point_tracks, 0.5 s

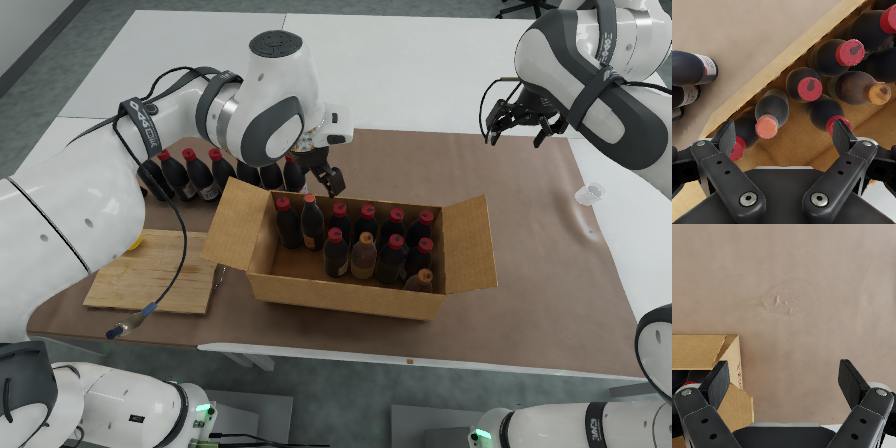R 390 -175 733, 3 52 85, 99 8 -8, 88. L -36 -89 738, 12 43 90, 68 62 -38, 88. Camera 871, -1 -52 -85
0: (540.6, 98.5, 0.631)
1: (488.2, 142.8, 0.738)
2: (539.0, 146.0, 0.729)
10: (309.6, 149.7, 0.630)
11: (336.5, 198.1, 0.717)
12: (304.1, 170.1, 0.759)

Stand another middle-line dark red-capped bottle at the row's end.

10: (322.7, 190.5, 0.623)
11: (349.4, 233.1, 0.711)
12: (315.0, 203.9, 0.752)
